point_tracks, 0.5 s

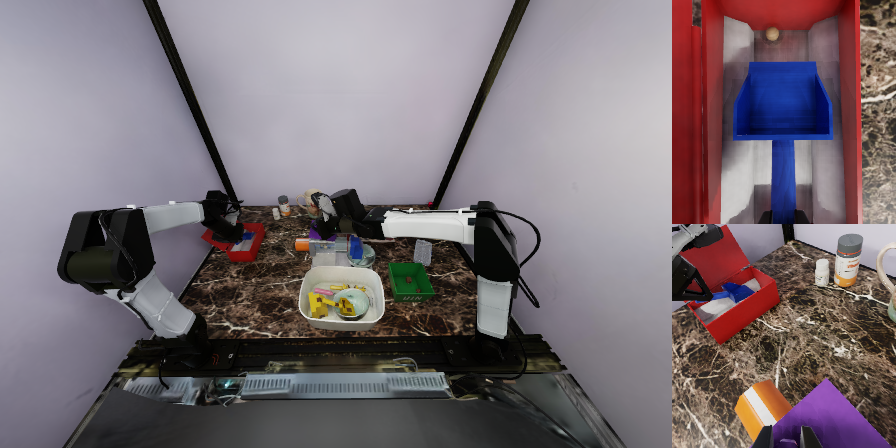R -73 5 662, -71 2 71, 65 -38 66, 16. L -398 65 771, 1 43 90, 100 -2 0, 12. Camera 643, 0 -76 -65
0: (340.0, 224.6, 0.577)
1: (311.7, 227.4, 0.650)
2: (319.0, 223.5, 0.674)
10: (222.6, 227.6, 0.663)
11: (242.8, 239.7, 0.771)
12: (234.9, 239.8, 0.771)

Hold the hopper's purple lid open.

0: (335.3, 225.7, 0.575)
1: (311.4, 230.0, 0.660)
2: (317.9, 225.7, 0.678)
10: (223.3, 227.0, 0.669)
11: (241.8, 238.5, 0.778)
12: (236.9, 238.6, 0.778)
